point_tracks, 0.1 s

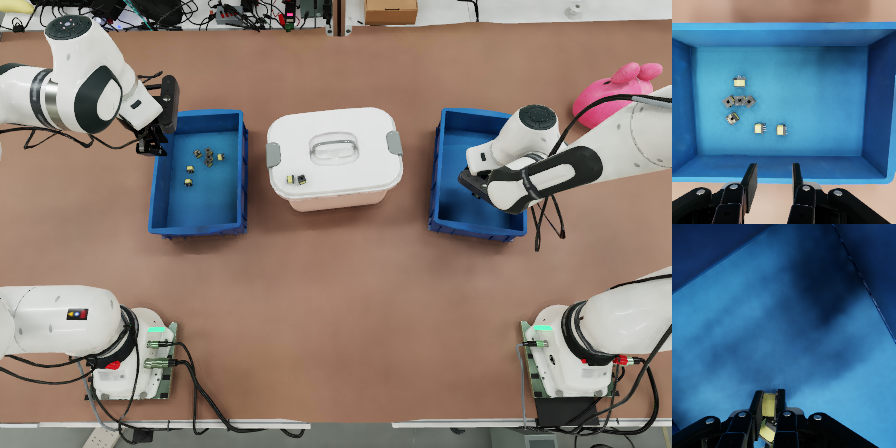R 394 -87 1109, 1 35 94, -78 -58 22, 16. L -414 -185 953, 1 35 94, 6 93 -35, 34. Camera 1040, -1 -35 -94
0: (494.4, 172.4, 0.996)
1: (484.3, 196.3, 1.105)
2: (473.1, 189.0, 1.113)
10: (137.8, 115.5, 0.841)
11: (160.5, 156.0, 0.943)
12: (162.6, 136.5, 0.962)

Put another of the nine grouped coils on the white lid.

0: (495.8, 164.2, 0.954)
1: (482.5, 188.3, 1.065)
2: (476.2, 183.9, 1.069)
10: (137.8, 115.6, 0.841)
11: (160.5, 156.1, 0.944)
12: (162.6, 136.6, 0.962)
